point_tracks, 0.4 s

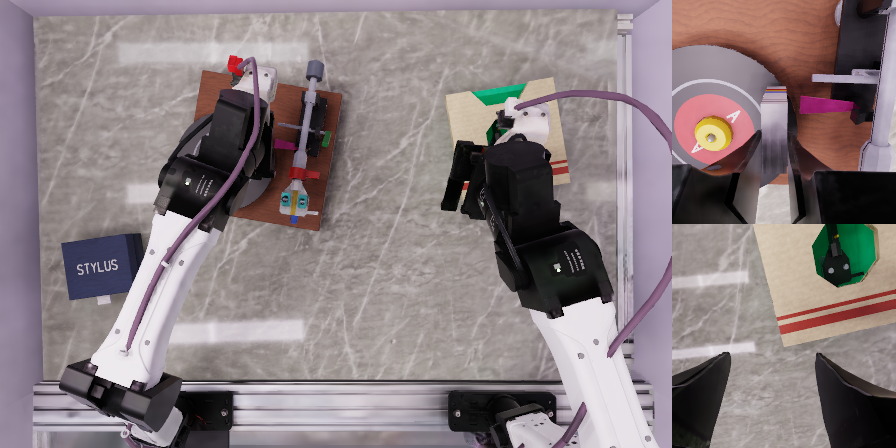R 210 -64 665, 5 -56 83, 100 9 0, 69. L -128 -121 729, 8 -48 88, 99 15 -1, 18. Camera 856, -1 0 -100
0: (497.0, 226.8, 0.565)
1: (447.2, 178.7, 0.665)
2: (506.8, 184.1, 0.665)
10: (238.5, 178.6, 0.624)
11: (269.5, 151.9, 0.729)
12: (246.6, 148.5, 0.729)

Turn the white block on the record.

0: (497.0, 226.8, 0.565)
1: (447.0, 178.6, 0.664)
2: (507.0, 184.0, 0.665)
10: (237.0, 178.2, 0.614)
11: (263.4, 149.0, 0.718)
12: (251.1, 147.2, 0.718)
